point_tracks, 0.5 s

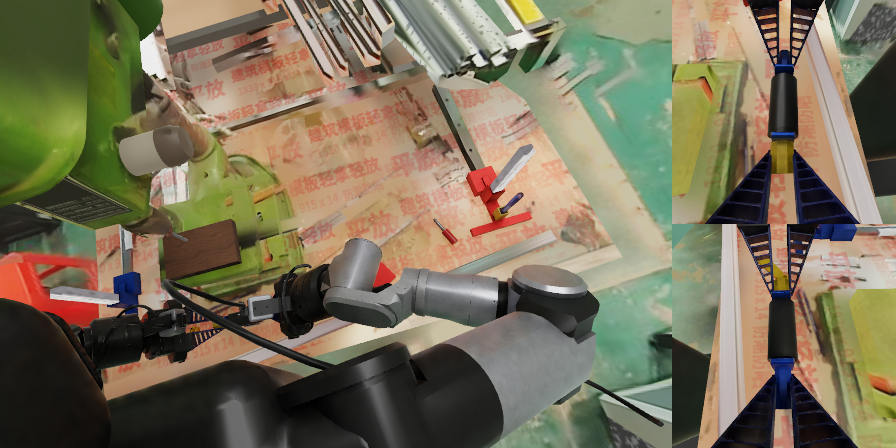R -141 188 763, -64 36 68, -21 -93 30, 16. L -251 214 767, 79 0 61, 24 92 -31, 22. Camera 843, -11 -29 -95
0: (302.7, 299.6, 0.682)
1: (271.7, 320.2, 0.758)
2: (269.1, 303.5, 0.769)
10: (158.7, 334.1, 0.693)
11: (221.0, 333.2, 0.760)
12: (218.3, 313.8, 0.773)

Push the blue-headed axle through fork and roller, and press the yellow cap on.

0: (308.2, 297.2, 0.655)
1: (275.7, 317.5, 0.732)
2: (273.5, 307.9, 0.737)
10: (160.6, 342.4, 0.661)
11: (227.6, 347.8, 0.724)
12: (220.0, 308.9, 0.748)
